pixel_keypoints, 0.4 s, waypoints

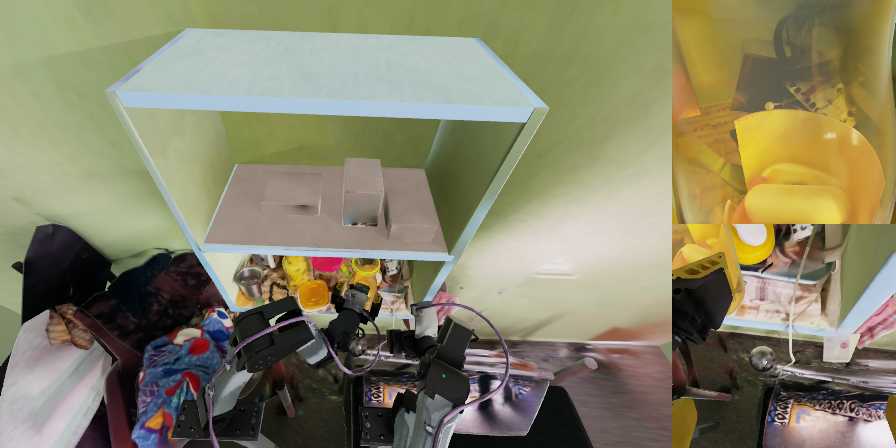R 199 278 743, -9 -6 99, 99 -6 8, 92. L 74 201 873, 35 -62 71, 93 30 -20, 92. Camera 886, 3 -67 -74

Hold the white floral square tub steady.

R595694500554662500599656500 L508650462542608459504587466
